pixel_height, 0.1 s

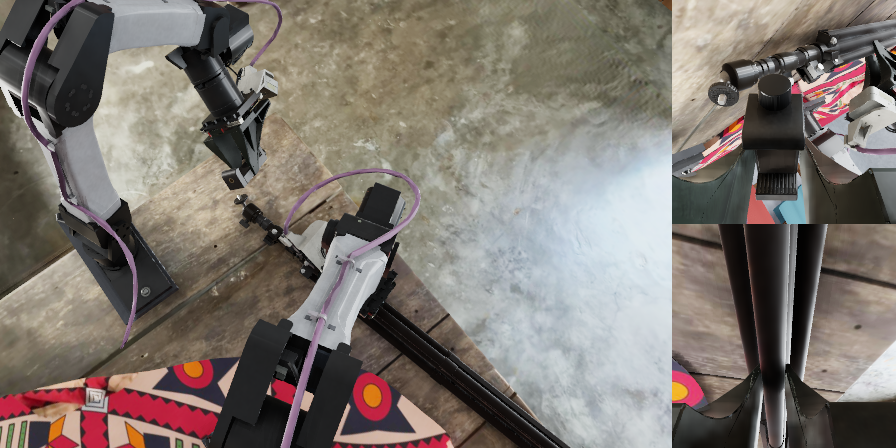R 56 848 150, -1 100 -2, 62 3 78, 14. L -144 792 365, 42 72 -55, 84 -54 -6, 30. Camera 893, 0 95 32, 100 0 0

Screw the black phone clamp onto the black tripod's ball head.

R375304046501497499486 L249168101500499499470
